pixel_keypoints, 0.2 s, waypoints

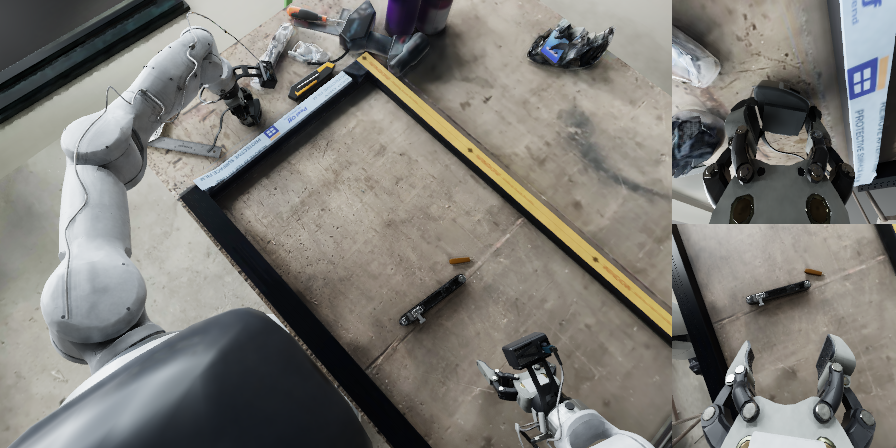R 316 249 736, -28 -38 88, 93 -34 15, 90. L -245 -308 1063, 20 23 95, 32 90 -28, 62. Camera 945, 0 -30 -95

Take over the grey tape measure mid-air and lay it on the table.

R725789489650732500705702497 L392300504414345509410328498
